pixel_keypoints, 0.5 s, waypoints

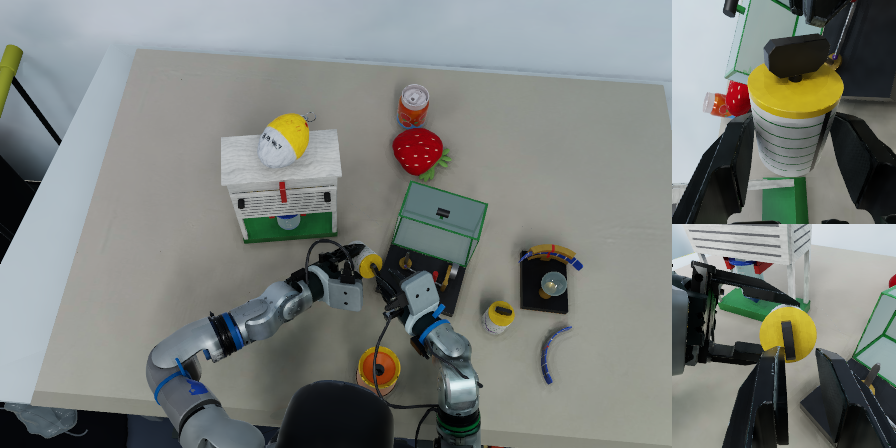R 86 92 992, -52 -61 60, 85 -46 27, 23. L 42 64 1035, 74 -36 57, 5 87 49, 46. Camera 1058, 1 -44 -90

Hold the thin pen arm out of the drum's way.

R672618489608601514626572517 L497577486553543465549527495
